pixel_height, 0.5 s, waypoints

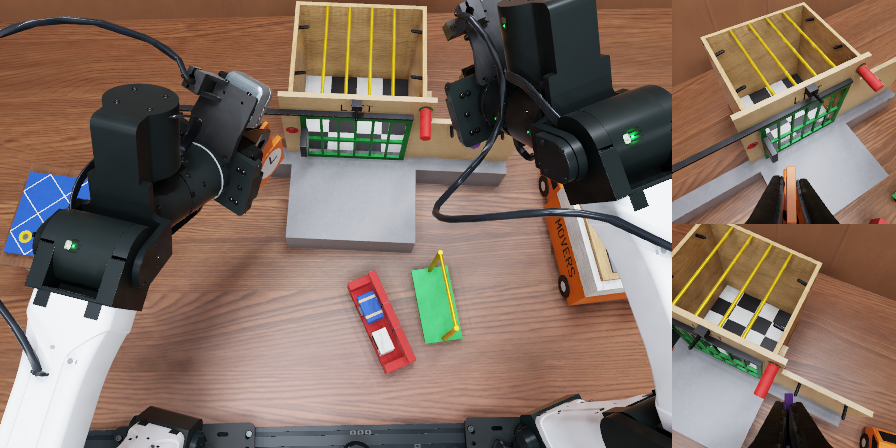R 143 534 349, -19 72 67, 92 -11 37, 4. L -87 557 296, 46 56 69, 83 -1 -55, 4. Camera 893, 0 94 33, 100 0 0

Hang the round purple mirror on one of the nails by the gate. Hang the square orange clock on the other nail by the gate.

R479137311488453502496 L258164331502517499496
